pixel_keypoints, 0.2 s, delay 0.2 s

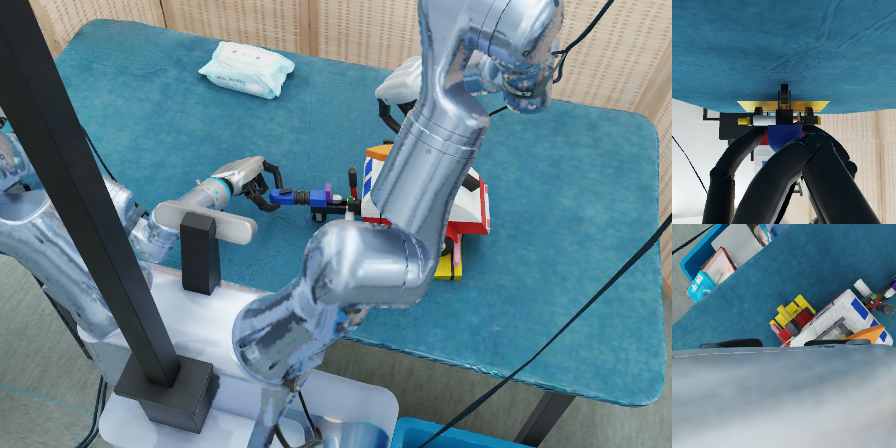R 115 -131 1014, 5 80 60, -64 -43 63, 32, tips -8 96 116, -25 121 141, -25 80 84, -39 82 69, -57 80 62. L -110 -50 1273, 88 34 34, 8 -80 59, 34, tips 27 92 116, 56 119 141, 46 80 85, 53 84 62, 67 80 48. Camera 1058, 1 -59 -80

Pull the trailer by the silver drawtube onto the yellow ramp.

R612248473623374473593353478t500500499i500500500 L378423496440439498436477494t500500499i500500500
